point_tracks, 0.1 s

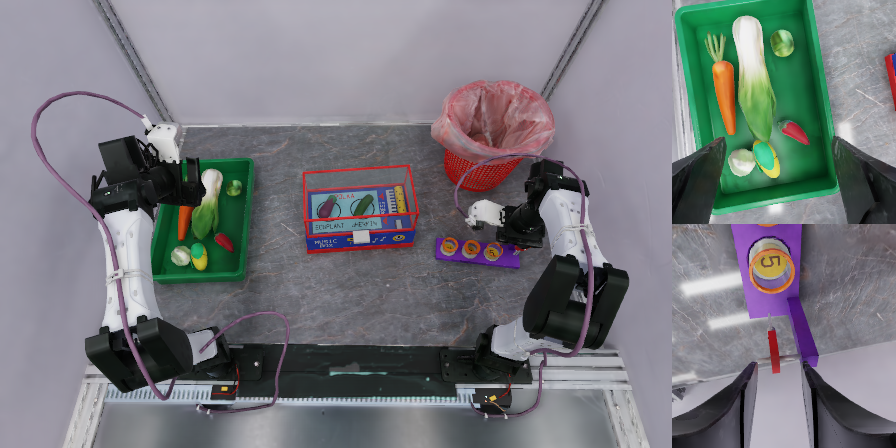R 438 33 922, -2 37 93, 15 -92 37, 33. L -331 -81 850, 12 -34 93, 99 11 -9, 81. Camera 949, -3 -49 -87
0: (547.3, 218.7, 0.811)
1: (521.0, 248.6, 0.912)
2: (520.3, 227.9, 0.932)
10: (153.7, 203.1, 0.738)
11: (206.5, 189.4, 0.846)
12: (162.5, 184.7, 0.855)

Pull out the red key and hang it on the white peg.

0: (551.8, 213.9, 0.771)
1: (517.9, 248.2, 0.872)
2: (522.2, 216.4, 0.898)
10: (153.8, 203.0, 0.738)
11: (206.6, 189.3, 0.846)
12: (162.6, 184.7, 0.855)
